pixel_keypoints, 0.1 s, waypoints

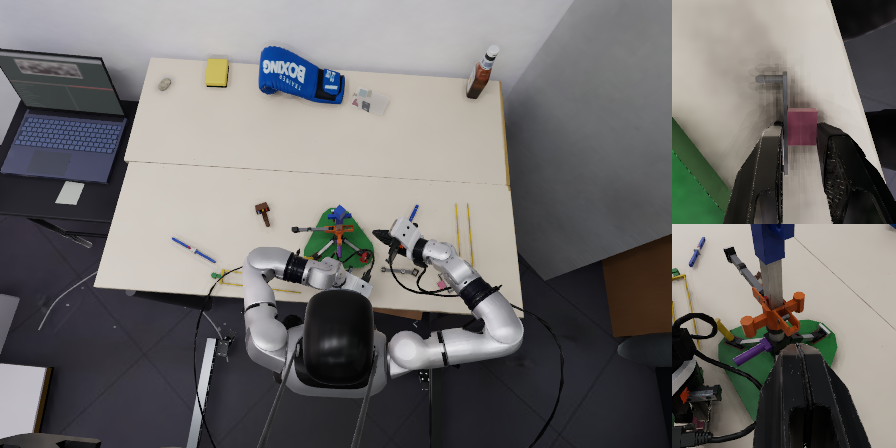R 99 23 931, -79 -29 54, 50 -81 30, 0. L 23 183 1064, 21 42 88, -43 85 -31, 18. Camera 1079, 1 -33 -94

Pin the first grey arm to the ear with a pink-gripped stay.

R586537499539519499542509499 L499574470507600475511590470
